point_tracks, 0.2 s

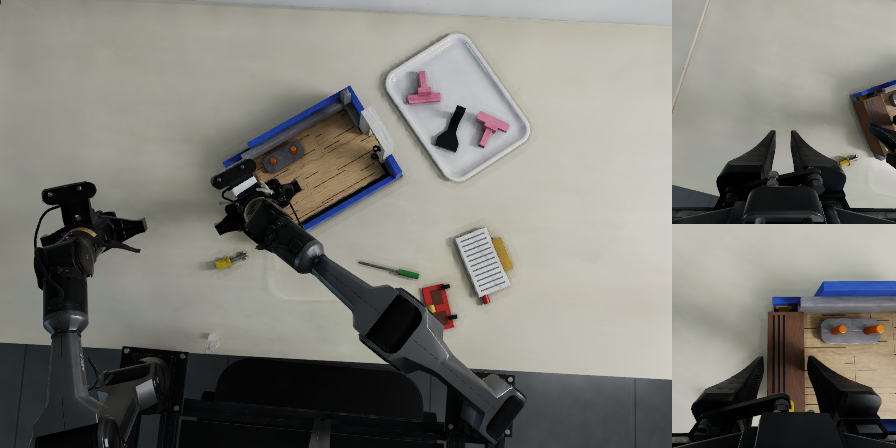R -152 -46 1280, -21 -22 95, 87 -49 7, 59. L -392 -4 1168, -7 -27 96, 98 -17 2, 22. Camera 1315, 0 -14 -99
0: (261.0, 212.3, 1.165)
1: (235.8, 209.7, 1.277)
2: (273.0, 189.0, 1.283)
10: (85.4, 242.2, 1.053)
11: (117.7, 219.6, 1.168)
12: (93.2, 223.8, 1.168)

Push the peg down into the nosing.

0: (261.3, 212.9, 1.131)
1: (235.1, 210.8, 1.242)
2: (274.3, 191.7, 1.250)
10: (85.4, 242.0, 1.053)
11: (117.7, 219.5, 1.169)
12: (93.0, 223.8, 1.168)
